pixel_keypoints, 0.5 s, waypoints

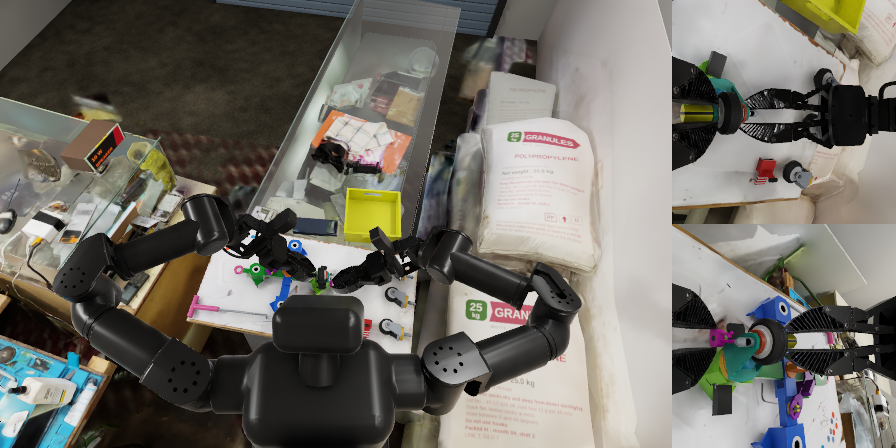R 3 173 1131, -87 40 28, -6 -67 74, 16. L -72 134 1093, 69 49 53, 6 69 -72, 15. Camera 1091, 3 -55 -84

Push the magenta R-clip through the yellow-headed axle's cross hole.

R539565495501591500501583490 L441543500474577505474568495
